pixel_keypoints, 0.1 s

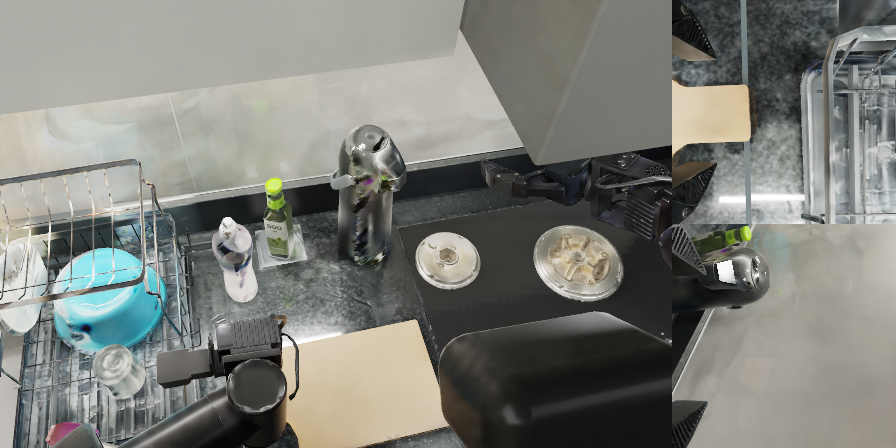R 252 -123 957, -63 -37 68, 74 -55 38, 102. L -144 302 1037, -8 57 82, -18 -81 55, 90. Camera 1068, 0 -57 -82

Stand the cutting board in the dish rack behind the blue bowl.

R726419500633415499684354501 L412725504411718505421814502
